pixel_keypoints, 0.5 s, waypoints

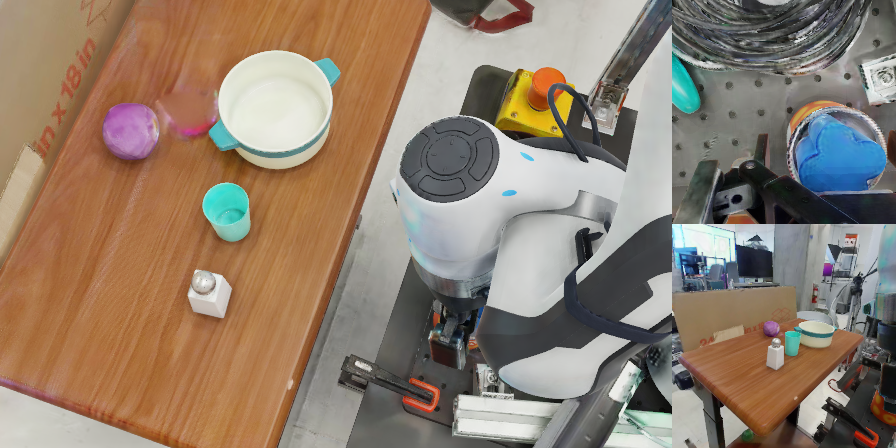R 145 94 887, 20 41 89, -37 87 -32, 86. Camera 870, 0 -34 -94

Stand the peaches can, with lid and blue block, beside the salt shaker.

R625574499638606488625661510
